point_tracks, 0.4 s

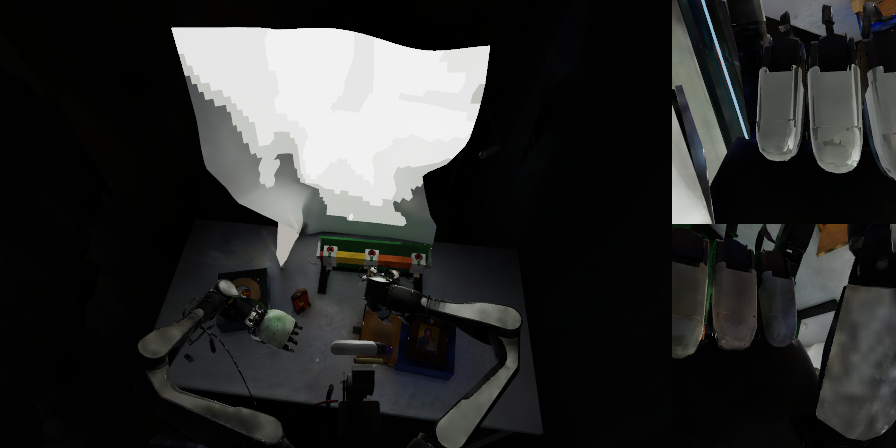R 152 265 1202, -22 83 51, -18 48 -86, 26, tips 44 98 69, 47 46 75, 26 76 7, 41 75 -7, 54 72 -21. L -177 347 1206, -18 88 44, 95 27 -14, 32, tips 46 -99 67, 45 -41 71, 25 -71 7, 30 -78 -17, 50 -69 -22. Camera 1288, -2 -56 -83
0: (400.6, 283.7, 1.141)
1: (388.7, 309.7, 1.222)
2: (387.6, 320.1, 1.182)
3: (0.044, 0.098, 0.069)
4: (0.047, 0.046, 0.075)
5: (0.026, 0.076, 0.007)
6: (0.041, 0.075, -0.007)
7: (0.054, 0.072, -0.021)
10: (280.5, 310.2, 1.153)
11: (283.9, 345.2, 1.202)
12: (267.2, 339.8, 1.209)
13: (0.046, -0.099, 0.067)
14: (0.045, -0.041, 0.071)
15: (0.025, -0.071, 0.007)
16: (0.030, -0.078, -0.017)
17: (0.050, -0.069, -0.022)

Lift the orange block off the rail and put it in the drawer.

0: (402.8, 254.9, 1.091)
1: (391.2, 276.4, 1.191)
2: (390.2, 290.7, 1.150)
3: (0.044, 0.099, 0.069)
10: (280.5, 310.2, 1.153)
11: (284.6, 345.5, 1.202)
12: (266.5, 339.5, 1.210)
13: (0.046, -0.098, 0.067)
14: (0.045, -0.042, 0.071)
16: (0.030, -0.078, -0.018)
